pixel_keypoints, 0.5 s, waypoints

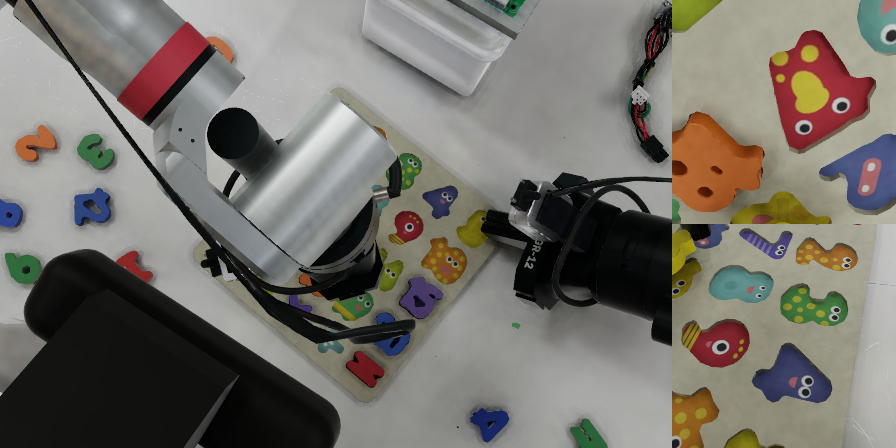R 158 3 819, -75 -24 62, 42 -90 16, 0. L 9 12 802, 13 14 98, -27 -95 17, 39. Camera 826, 0 -18 -98

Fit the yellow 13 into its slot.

R783557501661521502669494502 L493494505503484503517556506
